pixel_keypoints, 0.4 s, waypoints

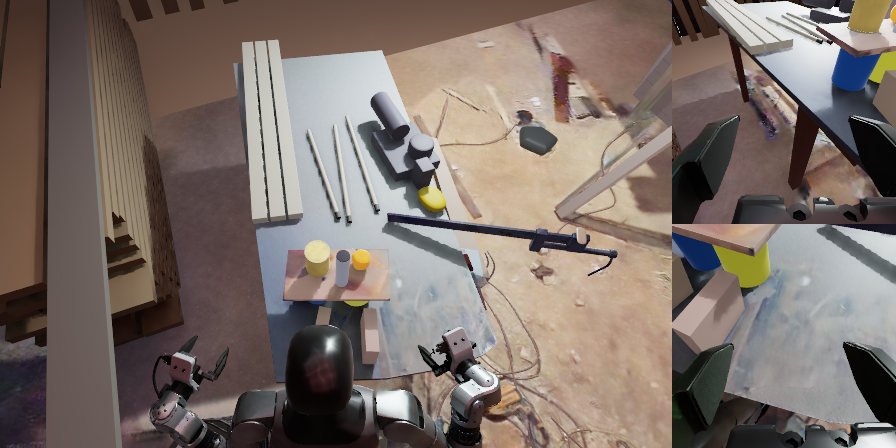R 247 289 942, -37 -30 88, 91 -33 27, 82. L -307 298 934, 34 -63 70, 94 29 -19, 82. Camera 1096, 2 -53 -85

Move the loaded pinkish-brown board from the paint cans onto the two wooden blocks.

R621703519577673528609644513 L357728509403678521370653507
